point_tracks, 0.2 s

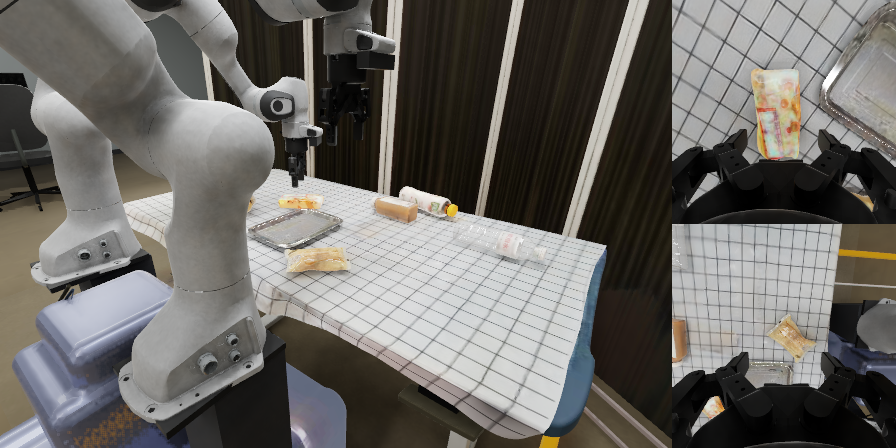R 20 -174 689, -1 92 38, -61 30 -74, 85. L -131 -146 1162, 0 93 38, -12 37 -92, 85. Camera 411, 0 -92 -39
0: (346.9, 75.9, 0.643)
1: (359.9, 136.7, 0.728)
2: (330.0, 142.6, 0.651)
10: (296.6, 147.1, 1.117)
11: (294.7, 186.1, 1.114)
12: (301.6, 178.3, 1.210)

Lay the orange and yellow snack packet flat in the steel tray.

10: (299.7, 151.3, 1.127)
11: (297.8, 190.0, 1.126)
12: (304.0, 181.6, 1.222)
